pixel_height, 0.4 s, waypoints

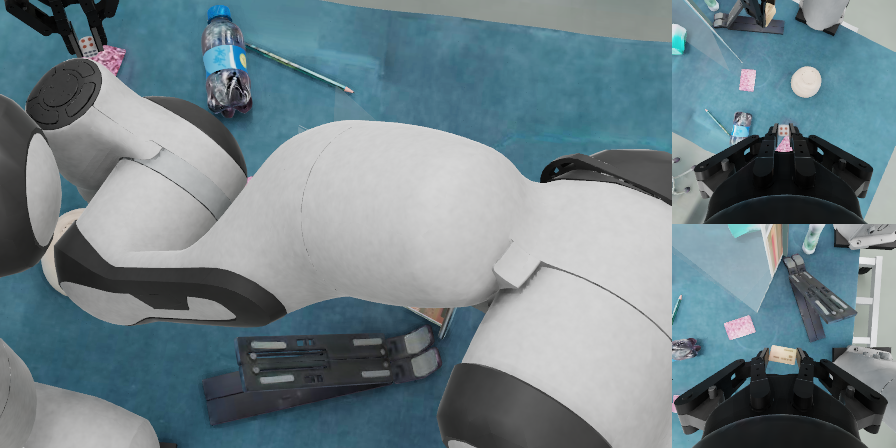R -153 1050 364, 19 98 -7, -9 -5 -99, 43. L -277 1001 601, 10 95 -28, -95 0 -32, 16. Camera 1219, 0 93 36, 100 0 0

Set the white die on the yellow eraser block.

R077224123502509476460 L085037219500500500484
